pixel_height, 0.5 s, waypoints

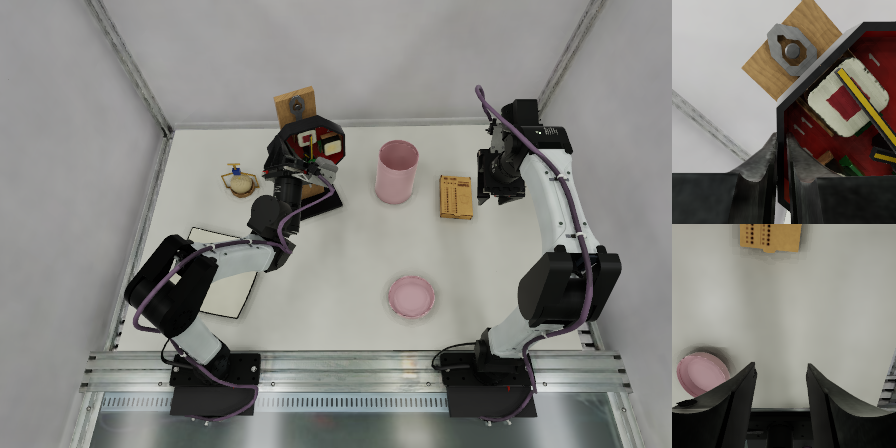R 319 755 489, 2 94 35, 100 -1 -3, 37. L -135 647 566, 9 -38 92, 67 70 22, 5. Camera 970, -3 87 49, 100 3 0

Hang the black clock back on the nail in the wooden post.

R491197215500500500501 L282146310500500500495
